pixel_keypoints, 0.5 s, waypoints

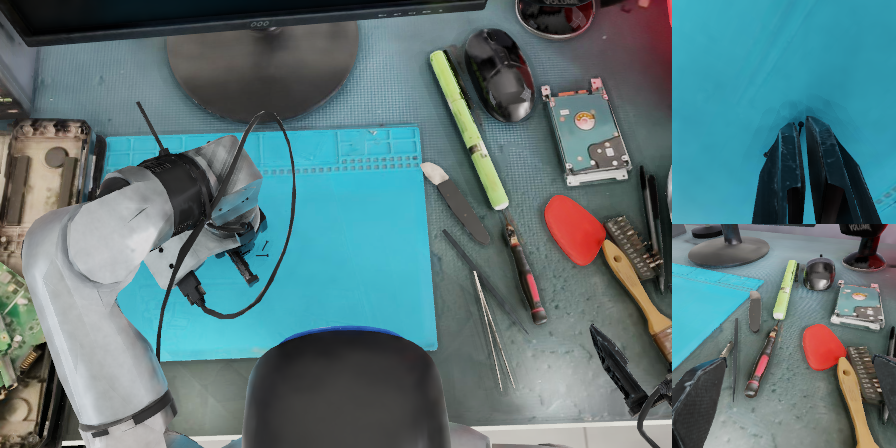R 283 84 757, -43 -72 54, 90 -40 17, 82. L -105 27 878, -2 33 94, -56 -78 26, 3. Camera 851, 0 -33 -94

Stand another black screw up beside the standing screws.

R873796500753668500843600500 L396510478406555481412577481
